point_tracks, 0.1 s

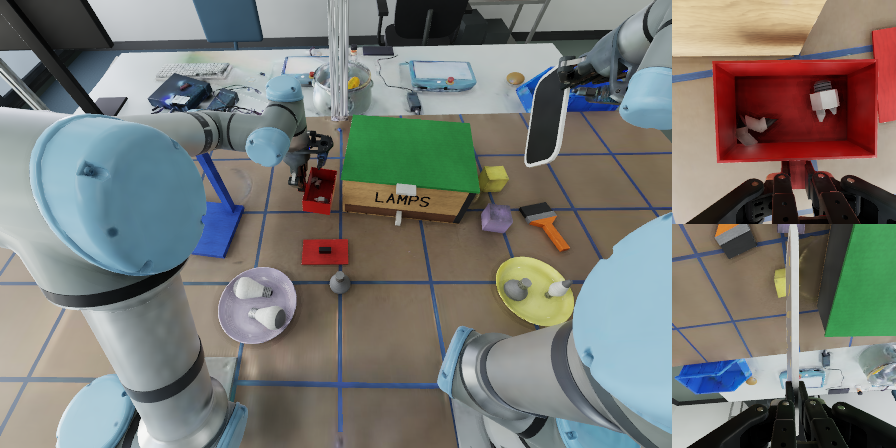R 485 -293 615, 11 -7 99, -99 -11 10, 7. L -101 -113 871, 3 55 83, -16 82 -54, 15. Camera 750, -2 -55 -83
0: (616.6, 54.7, 0.496)
1: (575.7, 83.8, 0.613)
2: (561.8, 82.9, 0.616)
10: (296.3, 155.3, 0.772)
11: (300.6, 190.2, 0.862)
12: (303.3, 181.2, 0.881)

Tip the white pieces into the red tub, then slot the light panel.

0: (616.6, 54.8, 0.496)
1: (573.9, 83.7, 0.614)
2: (563.5, 83.1, 0.616)
10: (296.1, 162.7, 0.786)
11: (300.9, 194.3, 0.880)
12: (302.4, 189.2, 0.891)
